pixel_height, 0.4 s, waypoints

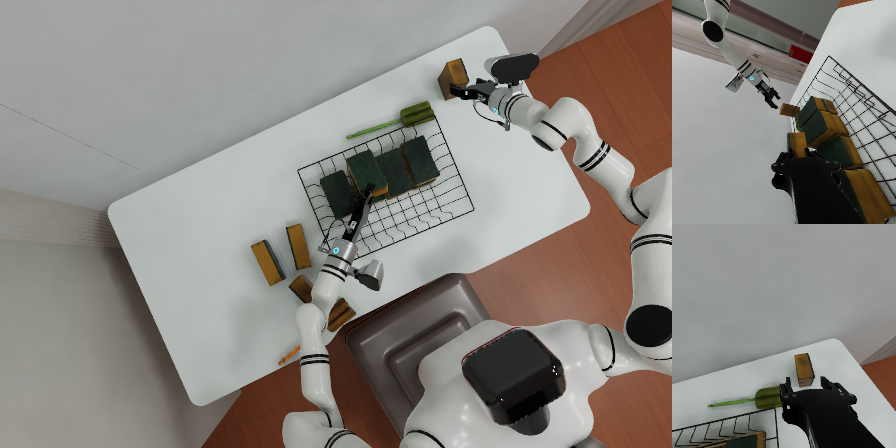R 308 1076 418, -25 81 54, 96 15 23, 61. L 77 1077 164, 40 24 88, 12 94 -31, 24. Camera 1225, 0 100 8, 100 0 0

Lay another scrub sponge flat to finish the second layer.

R468080144503493483501 L370192148500500500493
